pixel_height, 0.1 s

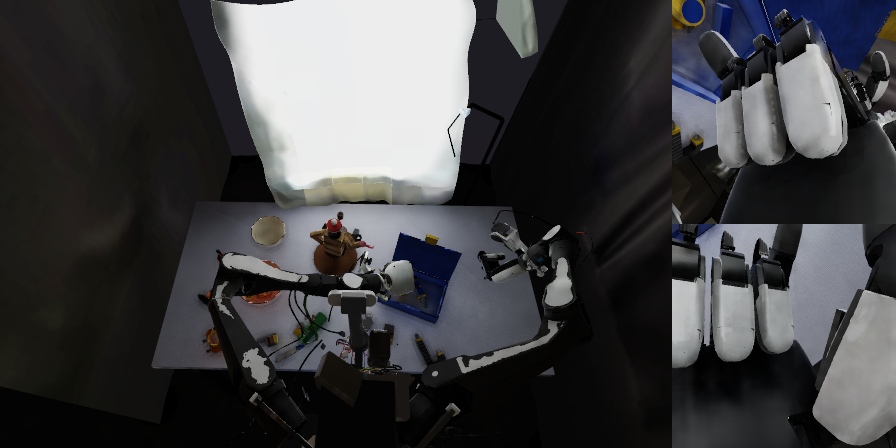R 445 1037 569, 0 56 83, 43 -75 51, 46, tips 33 109 76, 35 38 82, 22 77 10, 38 76 -3, 52 74 -17. L 144 1107 476, 4 100 -5, 96 -3 28, 40, tips 32 -100 75, 33 -35 78, 21 -71 12, 36 -70 -1, 51 -70 -13. Camera 1200, -1 85 53, 100 2 0

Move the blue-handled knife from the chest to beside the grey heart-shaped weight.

R489246162499500500496t500500500i500500500 L403285088509500502495
